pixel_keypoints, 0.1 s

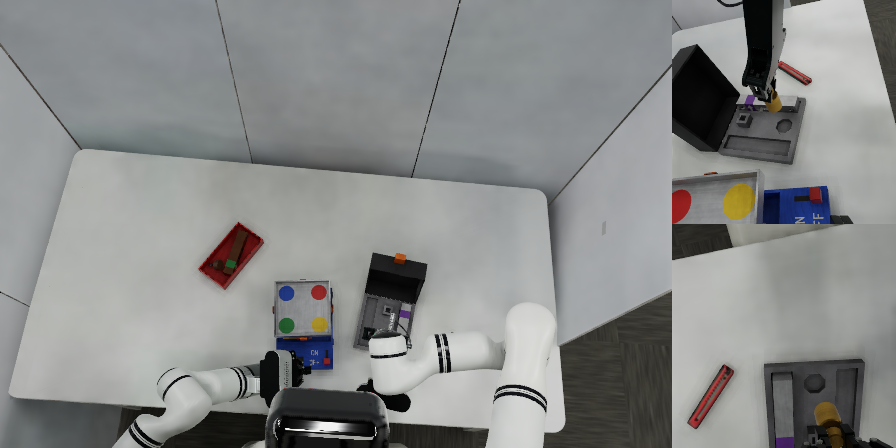R 102 231 1221, 6 7 100, -98 -20 7, 15. L -63 300 1200, 57 9 82, 0 99 -11, 2. Camera 1323, 0 -37 -93

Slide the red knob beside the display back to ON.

R550675500553666500543662500 L436736502474727503474715502
